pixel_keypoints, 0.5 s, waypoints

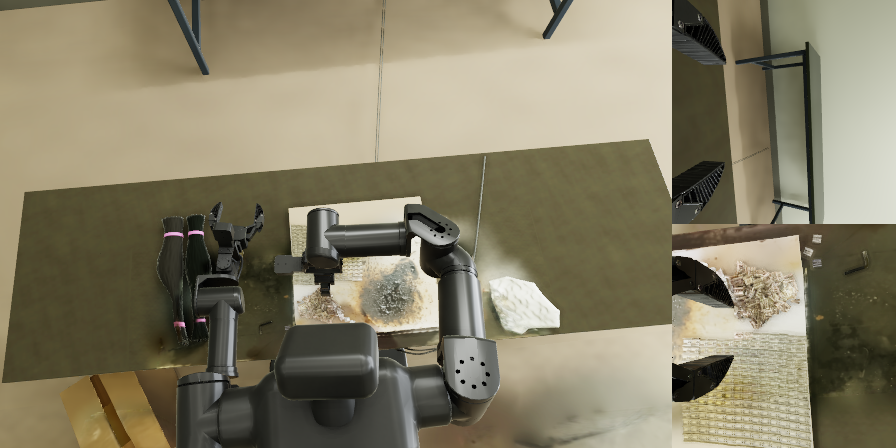R -30 166 1320, 1 33 94, -1 -94 33, 57. L -296 -68 1370, 3 -82 57, 100 3 -1, 105. Camera 1411, -2 -32 -95

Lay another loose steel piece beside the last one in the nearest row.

R489567499490602498490559500
